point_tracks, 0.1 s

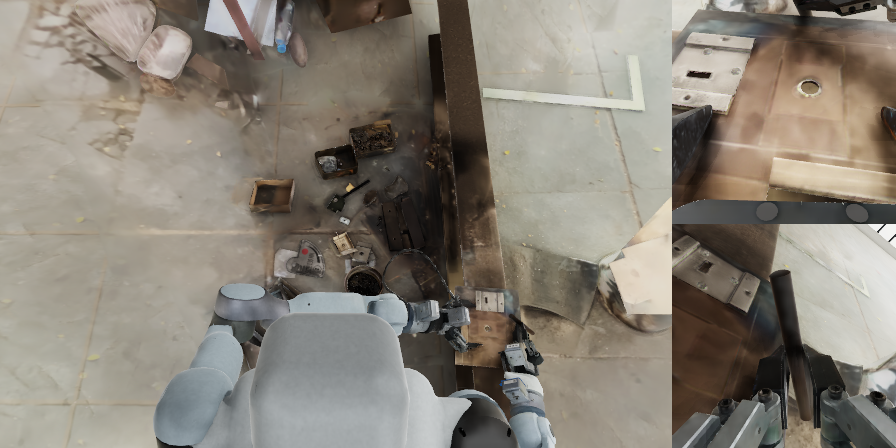R 480 266 1297, 20 -67 72, 81 -30 -51, 12. L 381 269 1320, 88 17 45, 5 90 -43, 101. Camera 1315, -1 -43 -90
0: (523.3, 366.2, 1.211)
1: (514.2, 327.3, 1.305)
2: (526.4, 324.9, 1.289)
10: (444.3, 321.7, 1.266)
11: (483.4, 348.4, 1.294)
12: (475.5, 303.2, 1.346)

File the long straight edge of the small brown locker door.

0: (520.9, 354.7, 1.223)
1: (513.4, 316.5, 1.315)
2: (520.9, 314.8, 1.305)
10: (438.5, 323.8, 1.284)
11: (475.5, 350.4, 1.317)
12: (467.9, 305.9, 1.369)
